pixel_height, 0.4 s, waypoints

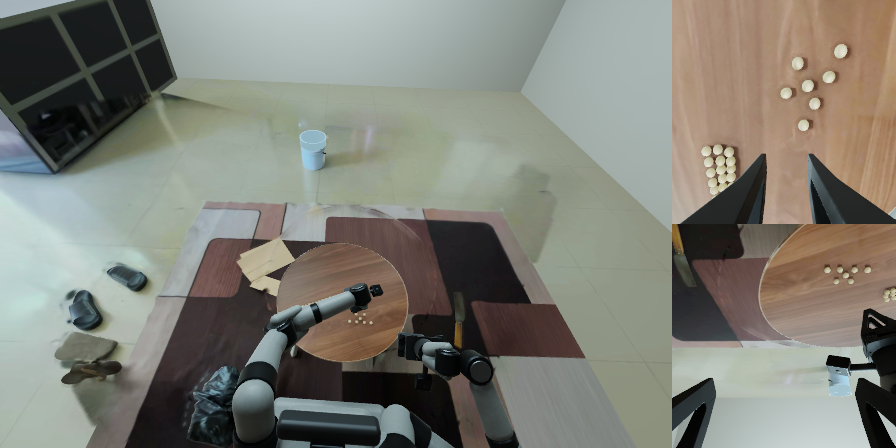R 282 883 344, 5 82 57, -100 2 7, 89. L 122 1085 567, 10 98 17, 33 13 -93, 25. Camera 1218, 3 72 69, 100 -4 0

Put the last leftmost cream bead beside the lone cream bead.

R416341335500500500499 L356307131497501500502
